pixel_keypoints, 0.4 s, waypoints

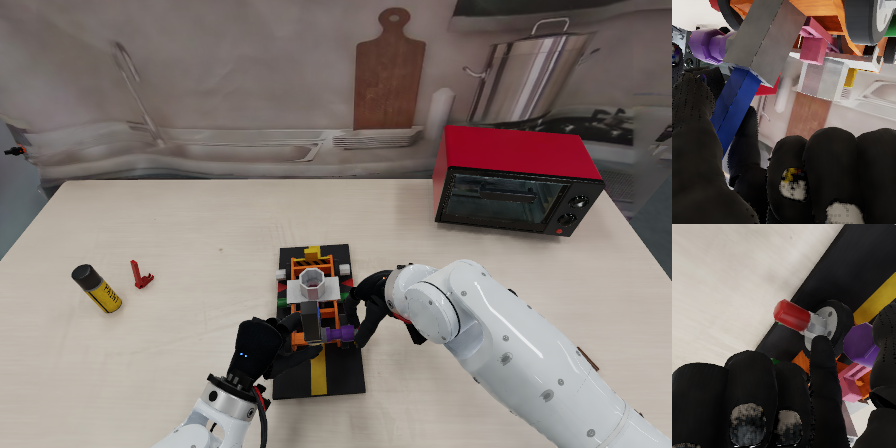R 43 193 647, -46 85 25, 8 32 -95, 34, tips -11 -131 195, -3 -180 191, -4 -127 90, 6 -125 86, 10 -127 69. L -33 185 603, 85 12 51, -9 -93 36, 22, tips -22 142 189, -18 167 180, -11 134 94, -1 132 79, 10 126 67. Camera 699, -2 -68 -73

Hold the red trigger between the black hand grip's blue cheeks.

R556579500521646504526675496i500500500m500500500l500500500 L410668496480641497481685494m500500500
